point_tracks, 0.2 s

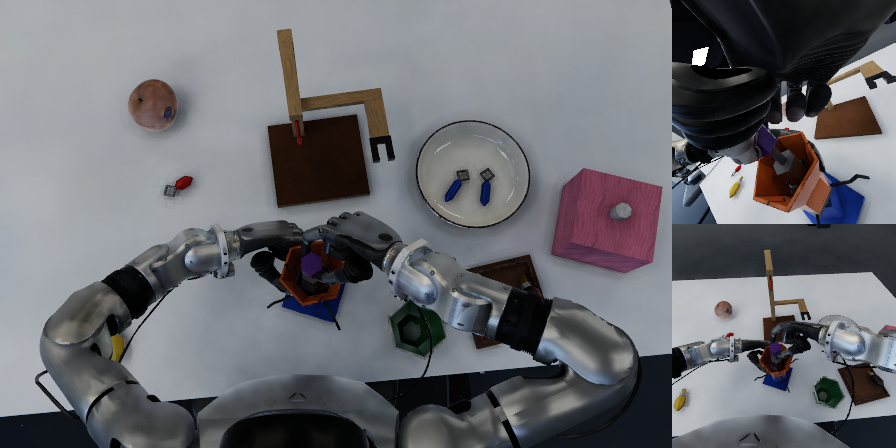R -27 51 779, -62 50 60, 49 85 -20, 25, tips -12 -77 136, -11 -115 134, 0 -77 86, 15 -79 83, 27 -83 74. L -41 75 877, 58 75 32, 74 -65 18, 53, tips -4 65 135, -6 132 132, 6 81 79, 21 84 75, 35 84 71. Camera 956, 0 -26 -97
0: (377.1, 216.1, 0.707)
1: (305.8, 249.3, 0.784)
2: (322.8, 279.9, 0.774)
3: (-0.012, -0.077, 0.136)
4: (-0.011, -0.115, 0.134)
5: (0.000, -0.077, 0.086)
6: (0.015, -0.079, 0.083)
7: (0.027, -0.083, 0.074)
10: (255.3, 213.0, 0.839)
11: (326.6, 259.9, 0.884)
12: (288.3, 293.8, 0.871)
13: (-0.004, 0.065, 0.135)
14: (-0.006, 0.132, 0.132)
15: (0.006, 0.081, 0.079)
16: (0.021, 0.084, 0.075)
17: (0.035, 0.084, 0.071)

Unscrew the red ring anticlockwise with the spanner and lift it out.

0: (376.8, 217.3, 0.712)
1: (307.8, 252.7, 0.788)
2: (321.2, 276.9, 0.781)
4: (-0.011, -0.114, 0.134)
10: (255.2, 213.0, 0.839)
11: (324.0, 262.1, 0.883)
12: (290.9, 291.5, 0.872)
16: (0.021, 0.083, 0.075)
